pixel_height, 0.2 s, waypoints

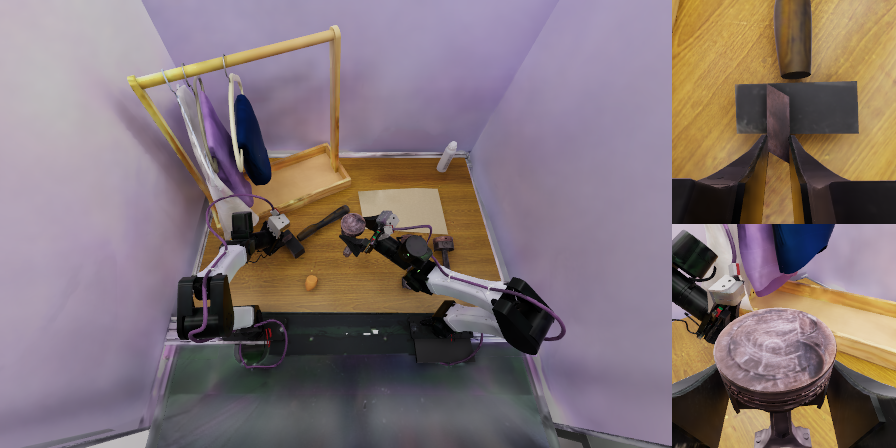R 43 727 393, -81 -16 56, 57 1 82, 71. L -198 913 438, 60 62 51, 63 3 -78, 16. Camera 976, 0 87 49, 100 0 0

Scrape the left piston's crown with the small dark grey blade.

R351227252501501501460 L284245053495501498484
